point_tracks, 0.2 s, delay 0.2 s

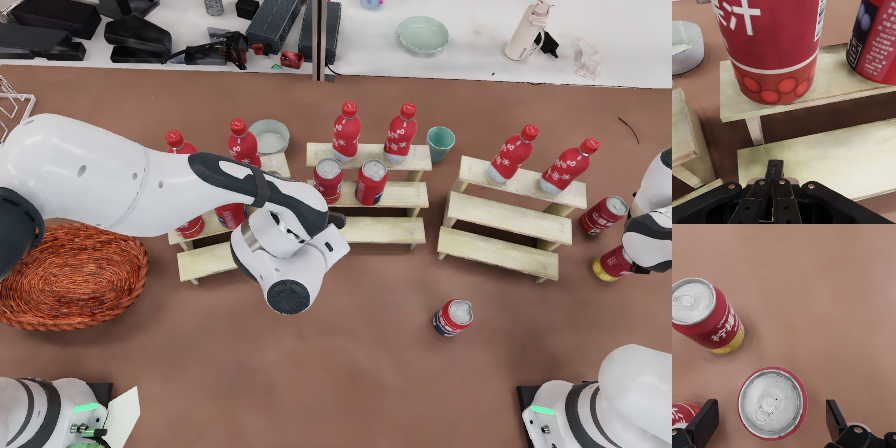R 696 68 921, 37 51 77, -27 86 -44, 88. L -39 8 956, 11 -31 94, 98 21 -4, 0. Camera 938, 5 -44 -90
0: (645.9, 227.2, 0.828)
1: (632.3, 233.2, 0.945)
2: (635.5, 274.3, 0.897)
10: (312.0, 245.6, 0.843)
11: (324.1, 228.3, 0.956)
12: (316.1, 226.6, 0.956)

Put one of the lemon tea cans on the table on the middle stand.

0: (640.7, 233.4, 0.852)
1: (628.1, 238.2, 0.969)
2: (630.8, 278.7, 0.922)
10: (311.9, 245.6, 0.843)
11: (324.0, 228.4, 0.956)
12: (316.0, 226.6, 0.956)
